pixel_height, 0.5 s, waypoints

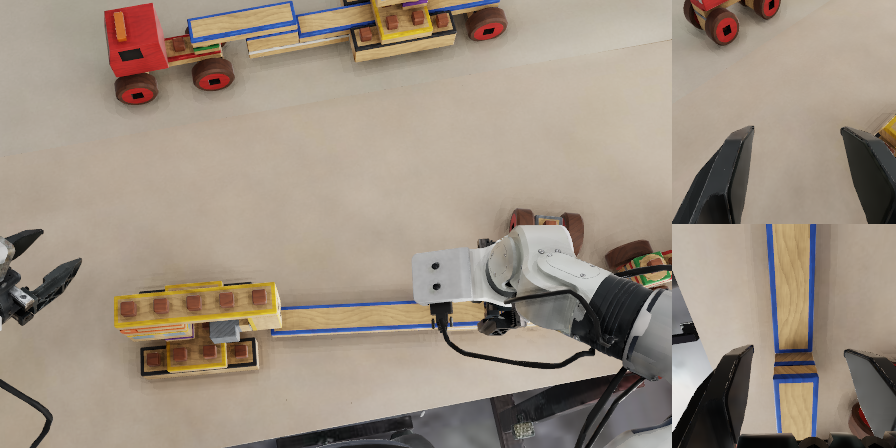R 160 850 197, -4 100 -1, -3 0 100, 54. L -293 809 239, 49 51 70, 82 0 -57, 49. Camera 929, 0 95 32, 100 0 0

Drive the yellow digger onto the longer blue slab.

R533291110498498529501 L053251119
